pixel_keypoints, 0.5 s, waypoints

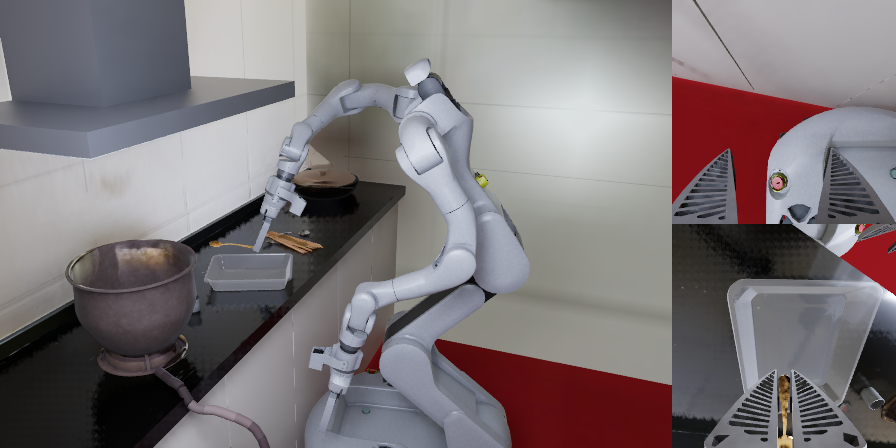R -256 73 1939, -38 91 18, 6 22 -97, 15. L -27 556 1736, -26 89 37, 17 -33 93, 119. Base. Camera 832, 0 -94 -34

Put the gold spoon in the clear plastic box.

R435503462426555460422556465 L501735500495762500486807500 B500500500
